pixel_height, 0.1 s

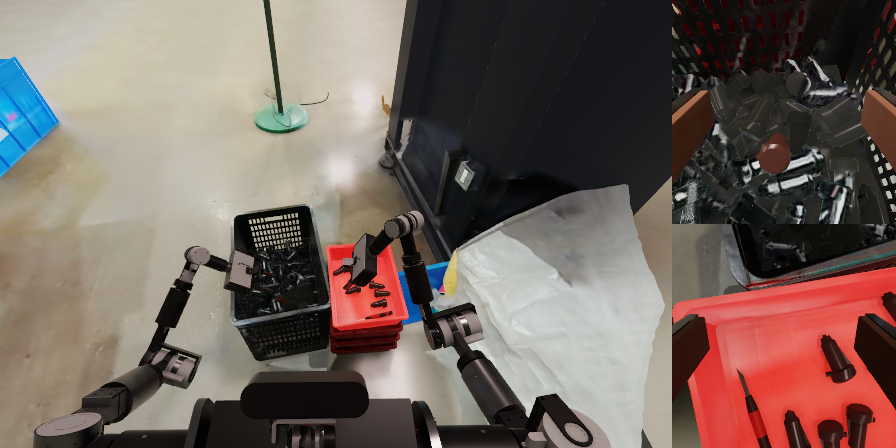R 39 973 626, -42 91 3, 8 0 100, 62. L -244 1094 684, 77 64 3, 5 0 -100, 62. Camera 1415, 0 75 67, 100 0 0

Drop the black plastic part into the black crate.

R347278442500500500501 L270281333
